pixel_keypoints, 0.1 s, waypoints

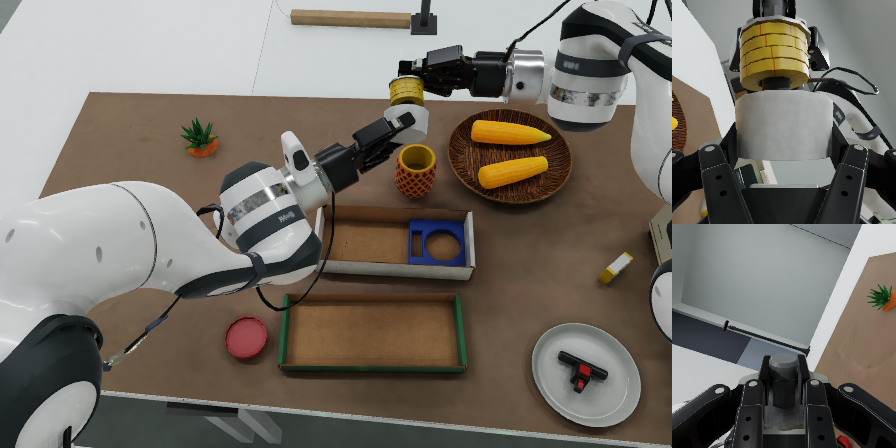R 119 -263 860, -99 -7 9, 7 20 98, 25. L 121 -161 831, 87 -49 5, -6 -19 -98, 70. Camera 949, -6 -52 -85

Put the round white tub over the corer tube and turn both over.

R641268486570259498569265470 L514409534574348540573356492
